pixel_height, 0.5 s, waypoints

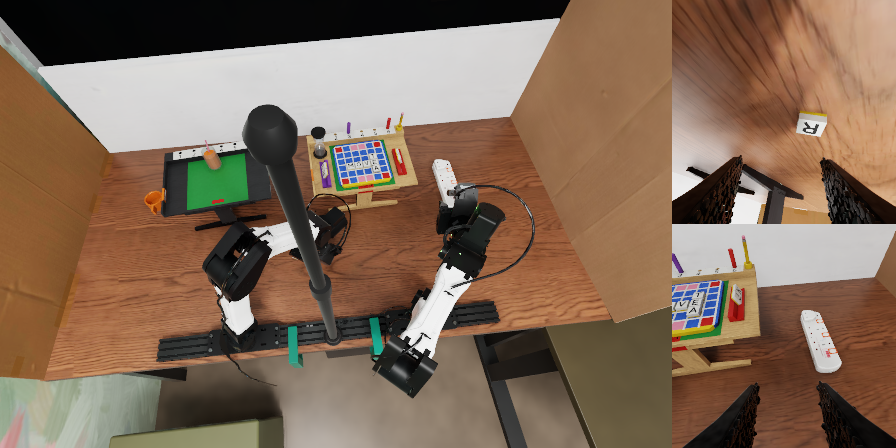R 284 761 471, 1 42 91, 100 -1 -1, 37. L -134 958 442, -36 88 30, -39 15 -91, 49. Camera 1011, -2 88 48, 100 2 0

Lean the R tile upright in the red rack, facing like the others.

R449204250500500500501 L297256013489498511501
